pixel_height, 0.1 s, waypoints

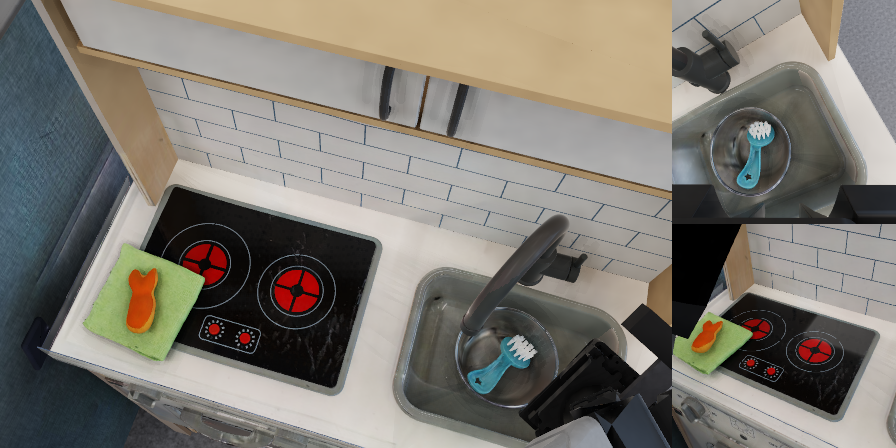R 212 707 116, 16 86 49, 74 23 -64, 30. Camera 823, 0 91 42, 100 0 0

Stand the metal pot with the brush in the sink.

R555425131501502495501
